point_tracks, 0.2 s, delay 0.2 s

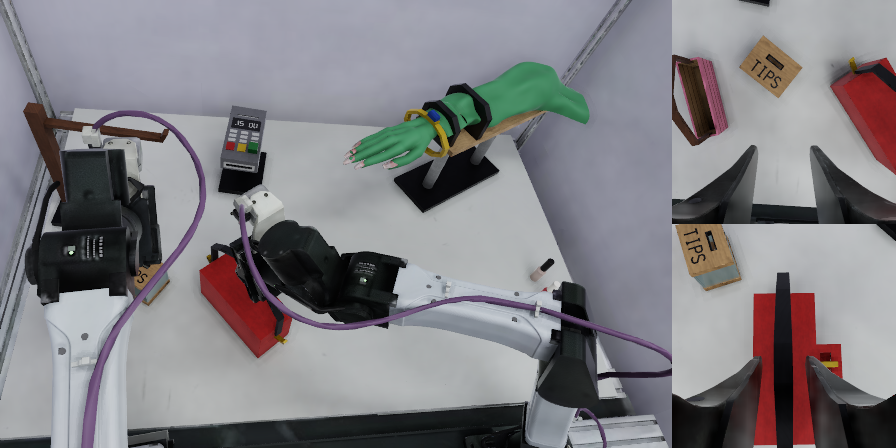R -135 63 763, -67 -27 69, 71 -49 50, 33. L -283 26 675, -26 -17 95, 97 -6 25, 40. Camera 859, 18 -57 -80
0: (296.9, 292.6, 0.680)
1: (235.5, 273.5, 0.750)
2: (262.8, 255.6, 0.776)
10: (115.0, 264.5, 0.561)
11: (153.1, 241.2, 0.683)
12: (106.6, 244.2, 0.668)

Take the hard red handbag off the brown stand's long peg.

0: (296.5, 289.7, 0.677)
1: (233.4, 271.2, 0.744)
2: (260.8, 252.8, 0.772)
10: (115.0, 264.5, 0.561)
11: (153.3, 241.2, 0.683)
12: (106.3, 244.2, 0.668)
